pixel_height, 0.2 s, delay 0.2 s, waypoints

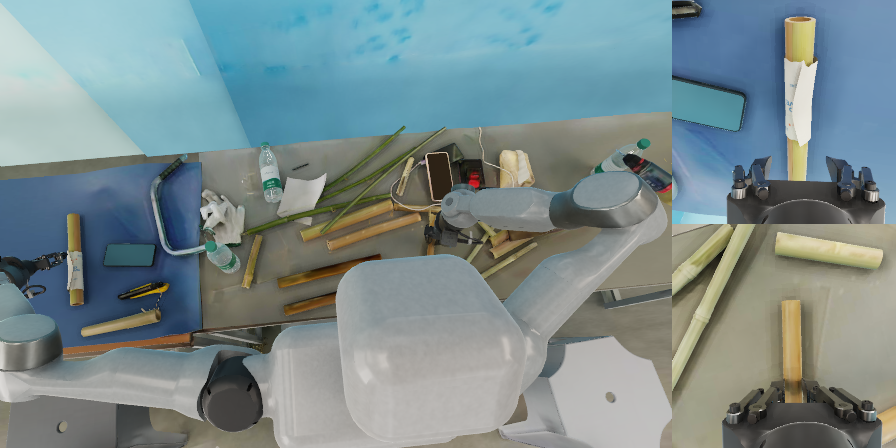R 303 1190 362, 0 100 0, -98 0 18, 21. L -840 1081 289, -13 87 48, -96 0 -27, 64. Camera 1198, -1 94 34, 100 1 0

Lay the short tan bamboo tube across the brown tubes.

R435239049500498500479 L054257117500501499501
